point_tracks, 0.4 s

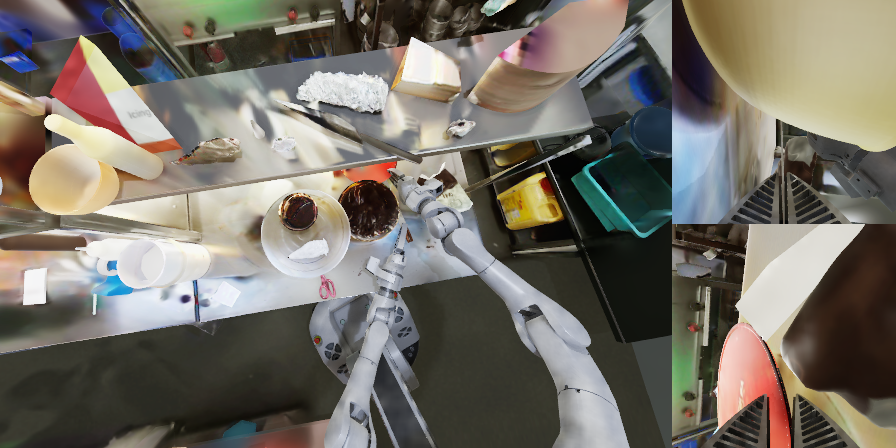R 221 -203 914, -30 -60 74, 28 69 67, 19. L 259 12 864, 32 -92 23, -5 -25 -97, 3. Camera 920, -1 -14 -99
0: (406.7, 187.9, 0.825)
1: (390.2, 169.6, 0.902)
2: (391.4, 177.6, 0.927)
10: (395.8, 257.1, 0.836)
11: (404.8, 226.3, 0.853)
12: (403.4, 227.7, 0.874)

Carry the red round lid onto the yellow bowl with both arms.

0: (406.4, 187.9, 0.825)
1: (390.2, 170.9, 0.906)
2: (391.0, 176.3, 0.923)
10: (395.8, 257.1, 0.836)
11: (404.7, 226.4, 0.854)
12: (403.4, 227.7, 0.873)
